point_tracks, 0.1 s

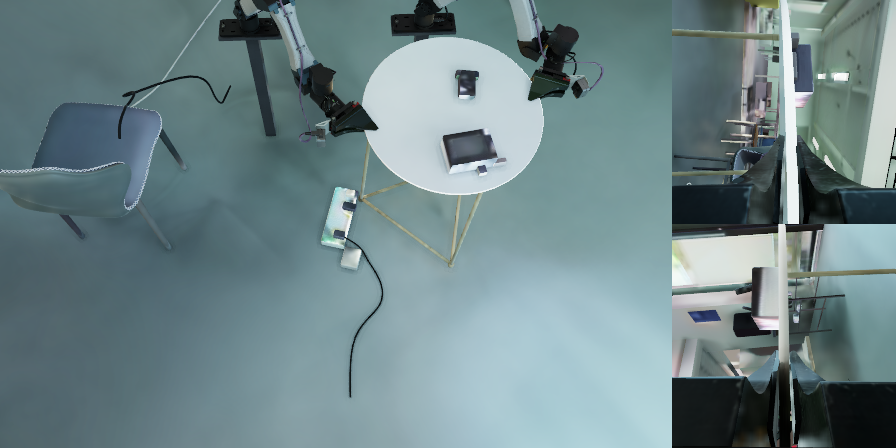R 100 -264 1762, 66 71 -25, -2 35 94, 7. L 557 -354 1799, -31 87 -38, 4 -39 -92, 8. Camera 2195, -2 -44 -90
0: (343.4, 100.4, 1.792)
1: (372.3, 126.5, 1.749)
2: (371.6, 131.3, 1.774)
10: (540.4, 66.3, 1.845)
11: (534.0, 96.3, 1.787)
12: (530.8, 101.9, 1.812)

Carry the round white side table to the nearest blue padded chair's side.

0: (345.0, 92.0, 1.756)
1: (374.6, 114.2, 1.699)
2: (374.6, 118.9, 1.716)
10: (545.5, 61.5, 1.822)
11: (538.2, 91.6, 1.764)
12: (536.2, 96.0, 1.782)
